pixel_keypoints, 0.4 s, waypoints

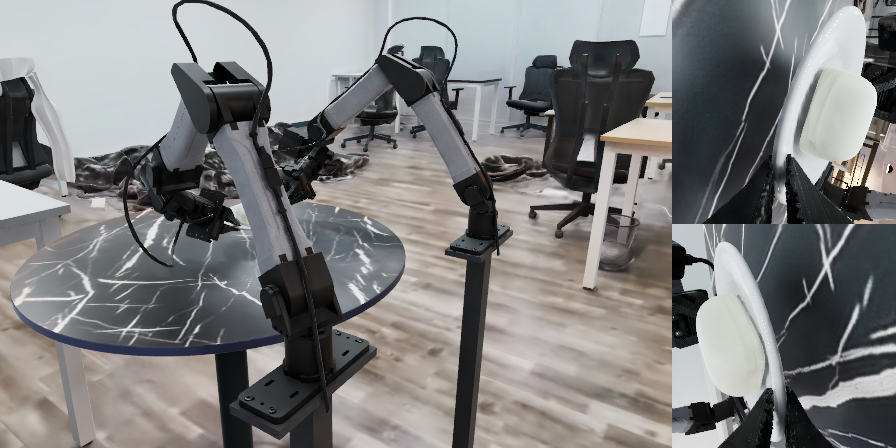R -133 -43 1195, -50 73 -46, 31 65 69, 9. L -217 4 1084, 49 27 83, 30 -94 13, 9. Camera 413, -1 -95 -32

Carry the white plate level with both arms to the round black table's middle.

R449440491420489493423498487 L333496482378516482374530482
